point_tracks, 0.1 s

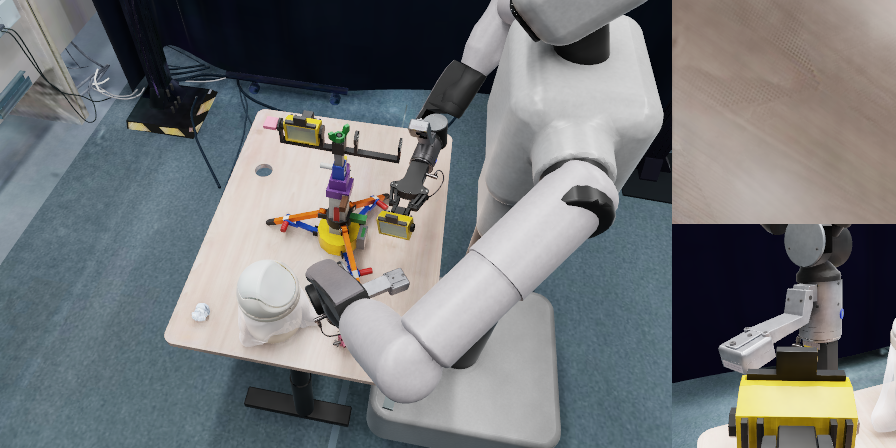R 144 -30 1174, -39 77 -50, -91 -21 37, 22. L 28 255 1189, 14 54 83, 42 72 -54, 45. Camera 1121, 0 -60 -80
0: (418.0, 171.1, 1.235)
1: (410.2, 212.4, 1.167)
2: (392.2, 208.6, 1.182)
10: (341.6, 316.8, 1.090)
11: (355.0, 350.6, 1.172)
12: (342.2, 326.0, 1.207)

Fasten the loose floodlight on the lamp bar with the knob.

0: (418.0, 171.2, 1.235)
1: (407.7, 211.9, 1.169)
2: (394.7, 209.1, 1.180)
10: (342.5, 316.9, 1.091)
11: (353.7, 347.4, 1.177)
12: (344.0, 328.7, 1.204)
